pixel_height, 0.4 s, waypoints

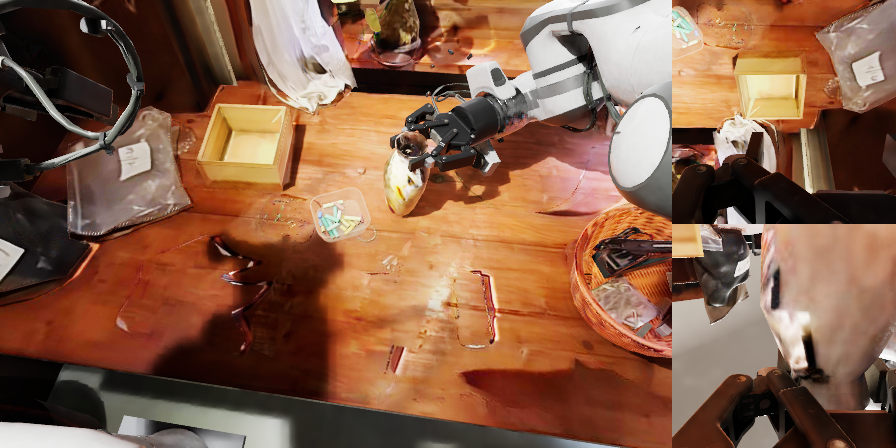R 85 549 447, -89 -1 -45, 45 -4 -89, 55. L -298 312 323, 5 88 47, -99 -2 13, 89. Camera 705, -5 87 50, 100 5 0

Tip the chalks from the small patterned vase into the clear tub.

R406157150506499499460
